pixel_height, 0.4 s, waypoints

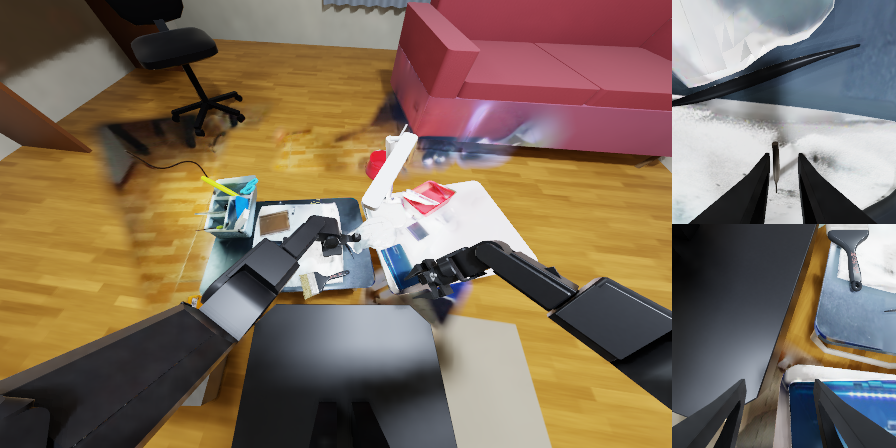R 232 589 116, -61 76 -20, -30 1 95, 53. L -16 683 271, 1 100 0, 15 0 -99, 22. Base. Camera 698, 0 87 50, 100 0 0

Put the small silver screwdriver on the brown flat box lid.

R412287109500500500501 L331250015500500501493 B500500500
